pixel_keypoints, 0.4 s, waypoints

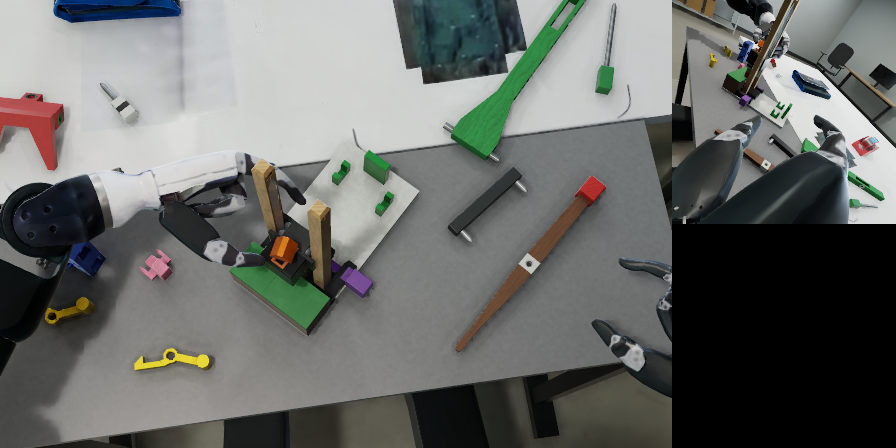R 258 69 855, -89 -37 27, 30 -92 -27, 55, tips 20 84 175, 23 156 191, 2 93 123, -16 98 125, -34 101 121. L -60 7 894, 81 57 11, 56 -82 15, 62, tips 12 81 171, 13 159 182, 20 94 118, 37 92 111, 53 94 119. Camera 1018, 0 -27 -96

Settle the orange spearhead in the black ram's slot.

R884690500761668501793554500t500500500i500499500r500500500 L336400499464453499414563498i500499500
